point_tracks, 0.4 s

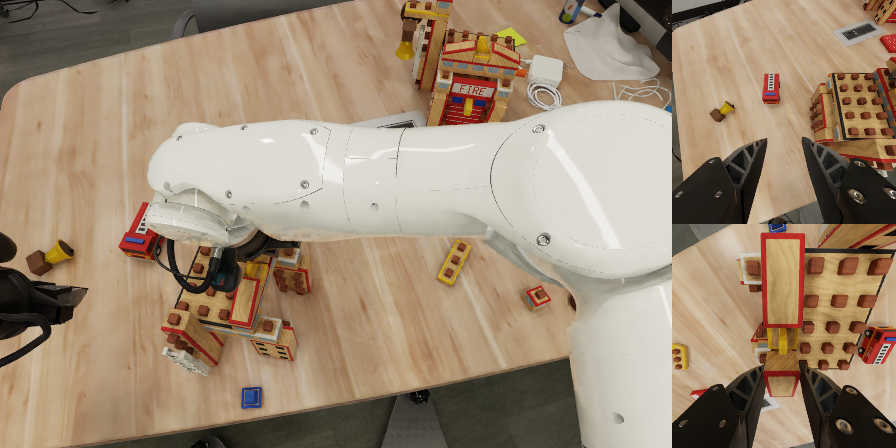R -112 29 627, 5 28 96, -98 -16 9, 31. L -361 91 552, 9 1 100, 98 16 -10, 41. Camera 744, 0 -51 -86
0: (240.1, 220.3, 0.512)
1: (277.9, 246.0, 0.625)
2: (245.1, 240.3, 0.629)
10: (-23.4, 310.3, 0.433)
11: (84.4, 296.6, 0.549)
12: (41.7, 288.6, 0.555)

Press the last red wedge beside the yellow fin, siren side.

0: (239.6, 222.0, 0.515)
1: (267.2, 245.4, 0.629)
2: (254.4, 243.2, 0.631)
10: (-23.7, 310.6, 0.433)
11: (84.5, 296.8, 0.549)
12: (41.3, 288.8, 0.555)
